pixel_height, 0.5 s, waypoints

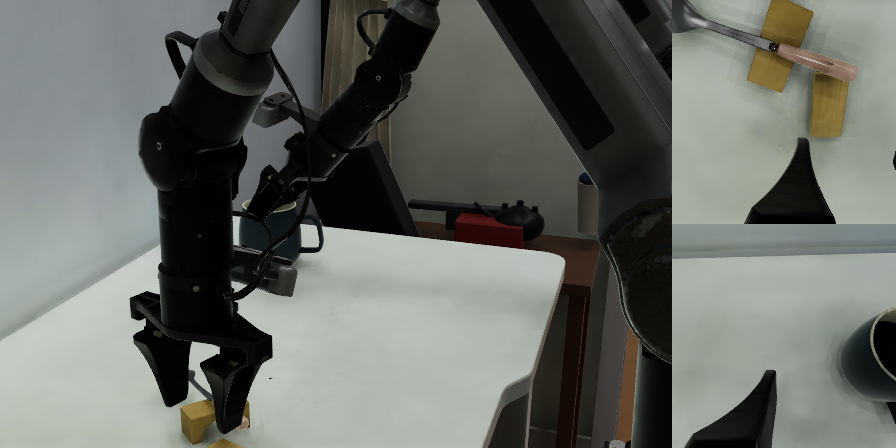R -82 323 1100, -63 74 23, 35 0 94, 100. L -111 366 644, 0 100 1, 79 1 -61, 57. Camera 439, 0 31 95, 100 0 0

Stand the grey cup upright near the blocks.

R300179130502499502500 L203403073500500500499
